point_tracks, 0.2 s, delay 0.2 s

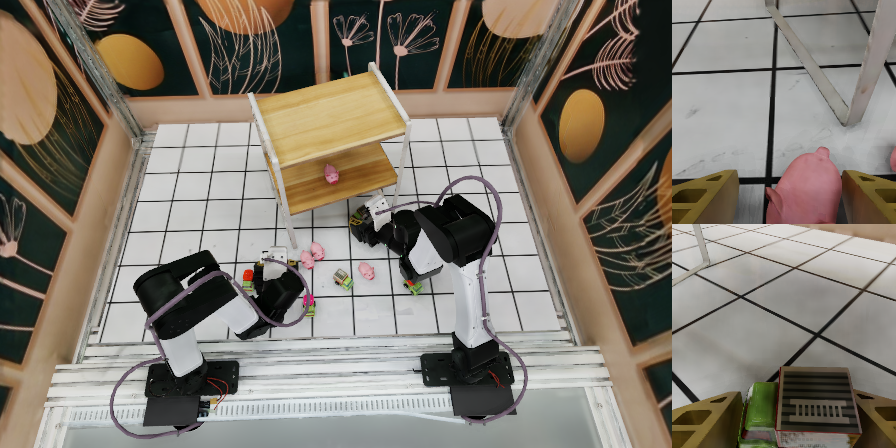R 67 -23 1110, -63 -47 62, 75 -58 32, 49. L -147 101 1044, -3 -55 84, 100 0 4, 51. Camera 967, 0 -51 -86
0: (392.4, 237.4, 1.036)
1: (351.4, 222.8, 1.099)
2: (370.1, 208.3, 1.121)
10: (273.9, 296.2, 0.944)
11: (292.3, 263.5, 1.046)
12: (264.2, 263.5, 1.043)

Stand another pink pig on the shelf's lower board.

0: (384.4, 233.6, 1.050)
1: (345.4, 218.5, 1.114)
2: (362.3, 205.9, 1.134)
10: (274.5, 296.4, 0.946)
11: (294.8, 263.2, 1.045)
12: (266.9, 263.1, 1.046)
